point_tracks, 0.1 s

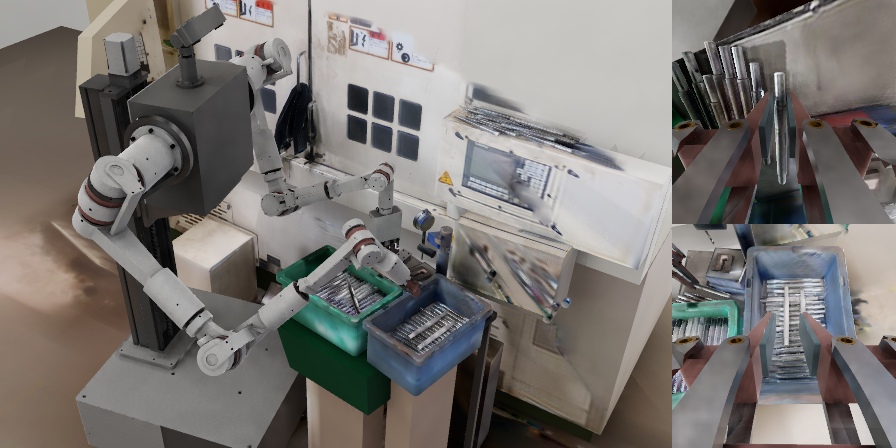R 174 152 1745, 44 44 78, 67 42 -61, 21. L 136 127 2108, 2 85 53, 92 -22 33, 11. Camera 1333, 0 -83 -56
0: (391.2, 268.6, 1.651)
1: (404.3, 285.0, 1.757)
2: (417.4, 293.4, 1.732)
10: (385.2, 233.3, 2.044)
11: (389.4, 268.0, 2.113)
12: (379.5, 270.6, 2.103)

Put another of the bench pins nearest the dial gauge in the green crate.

0: (391.4, 269.6, 1.652)
1: (404.4, 286.0, 1.758)
2: (417.5, 294.4, 1.733)
10: (383.0, 227.8, 2.030)
11: (386.6, 263.0, 2.097)
12: (380.1, 264.8, 2.091)
